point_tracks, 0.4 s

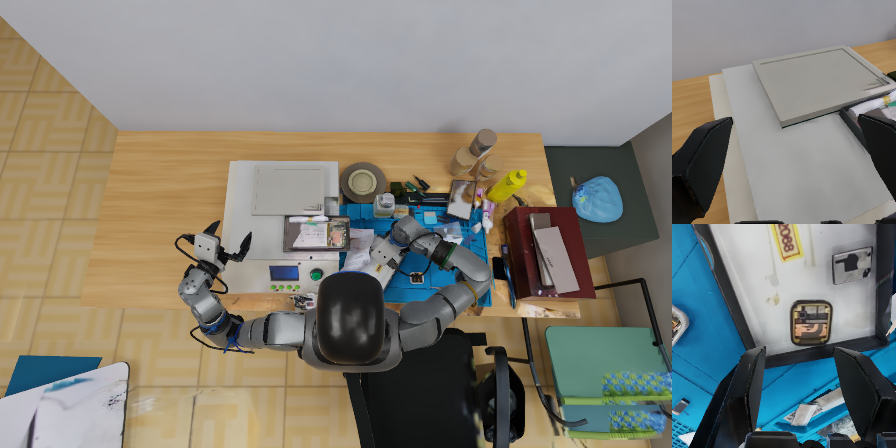R 174 69 1016, -2 34 94, -68 -69 24, 45. L -249 15 831, 34 -77 55, 94 32 -13, 82. Camera 1025, 1 -31 -95
0: (402.8, 234.7, 0.903)
1: (402.7, 255.1, 1.008)
2: (386.8, 239.5, 1.024)
10: (206.0, 272.0, 0.765)
11: (252.1, 237.0, 0.824)
12: (214.2, 223.4, 0.837)

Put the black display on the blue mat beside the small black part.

0: (398.5, 235.3, 0.912)
1: (399.4, 255.4, 1.017)
2: (383.1, 240.7, 1.032)
10: (205.9, 272.0, 0.765)
11: (252.1, 237.0, 0.824)
12: (214.2, 223.4, 0.837)
